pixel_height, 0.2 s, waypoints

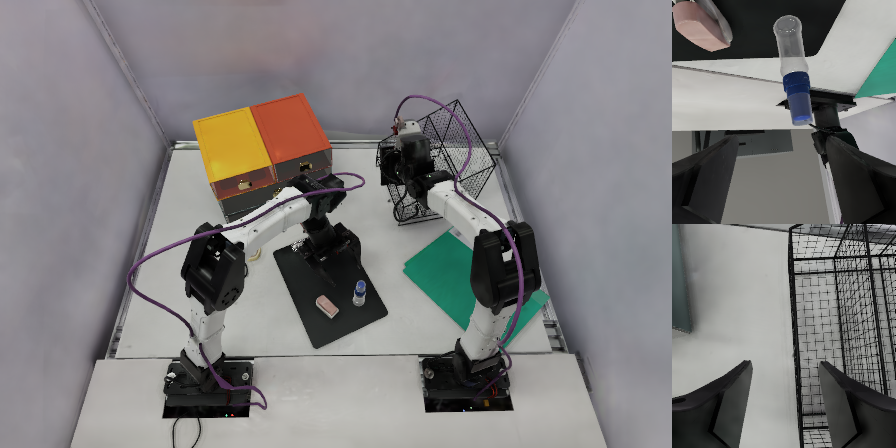R 162 790 665, -15 54 83, 99 1 17, 56. L 21 825 377, 35 89 -29, 82 -13 56, 70. Camera 970, 0 85 53, 100 0 0

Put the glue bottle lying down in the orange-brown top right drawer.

R384169190510497500506 L354279147477493496501
